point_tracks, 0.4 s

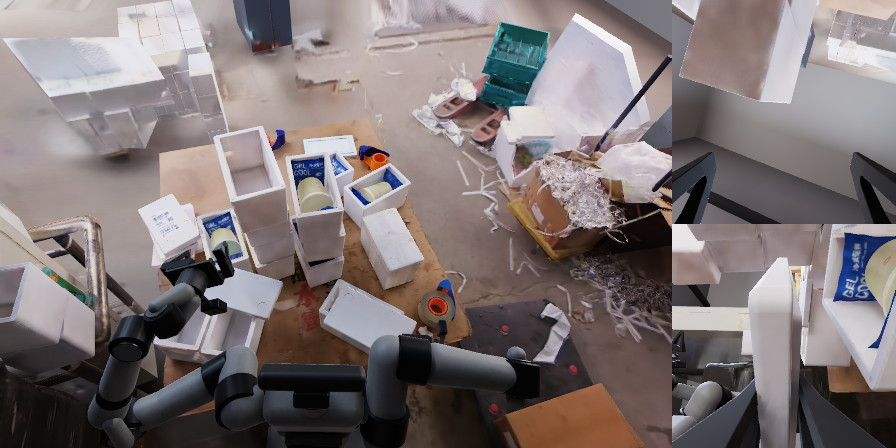R 208 350 1161, -87 -42 24, -4 55 83, 21. L -289 60 845, -2 -57 82, -96 24 14, 89. Camera 1382, 2 -57 -82
0: (441.2, 358.5, 1.132)
1: (405.4, 336.5, 1.144)
2: (402.9, 340.6, 1.178)
10: (190.1, 289.2, 0.746)
11: (183.6, 256.6, 0.853)
12: (228.5, 245.1, 0.837)

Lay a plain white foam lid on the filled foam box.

0: (441.0, 356.1, 1.142)
1: (405.9, 334.0, 1.155)
2: (403.5, 337.7, 1.186)
10: (190.1, 289.2, 0.746)
11: (183.7, 256.6, 0.853)
12: (228.4, 245.1, 0.837)
